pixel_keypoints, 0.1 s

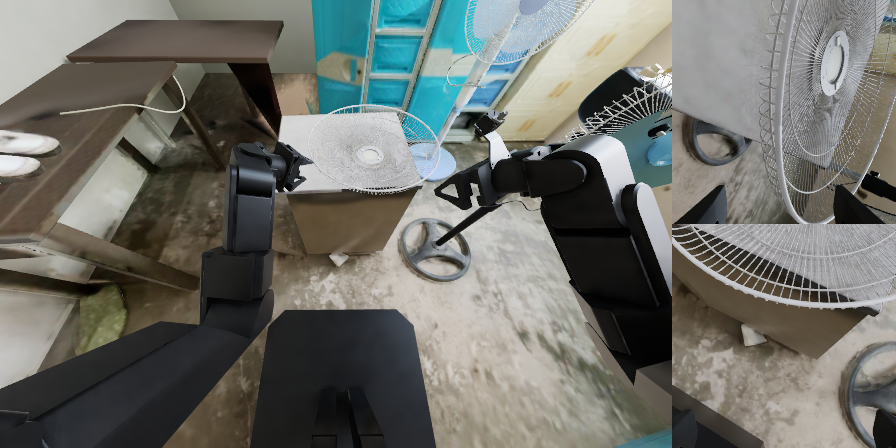R 250 -84 400, -32 -6 95, 86 -43 26, 80. L -83 -149 516, 59 -18 79, 45 -74 -50, 50. Base. Camera 486, 0 -50 -87

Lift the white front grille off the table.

R688425500601454502632429498 L432415502474403506465433498 B500500500
